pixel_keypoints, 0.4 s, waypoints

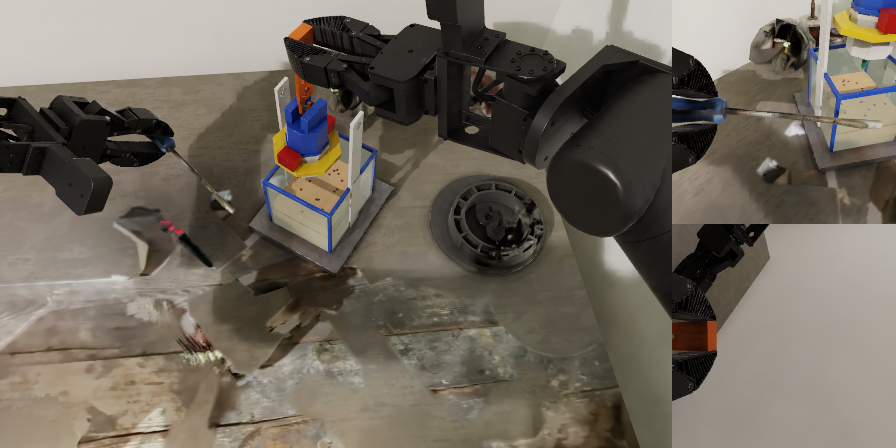R -34 -194 577, -80 -39 47, 58 -70 41, 26. L -255 -122 775, 51 -10 85, -48 79 39, 23. Camera 777, 0 -50 -86

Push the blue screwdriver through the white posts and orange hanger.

R573276558477243563487228544 L251314514325273473323253476
